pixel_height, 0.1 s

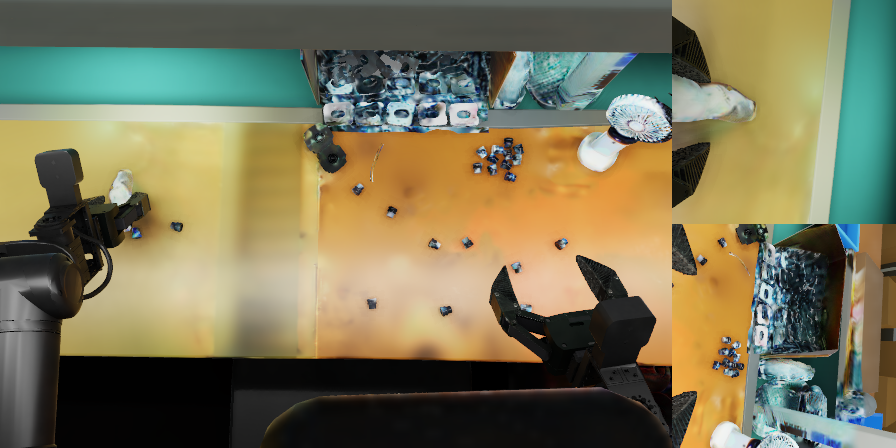R 264 756 102, -11 58 81, 99 0 14, 95. L -366 949 223, -5 86 51, 99 -1 11, 54. Camera 988, 0 98 19, 100 0 0

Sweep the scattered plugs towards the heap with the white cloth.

L119197038500500500501
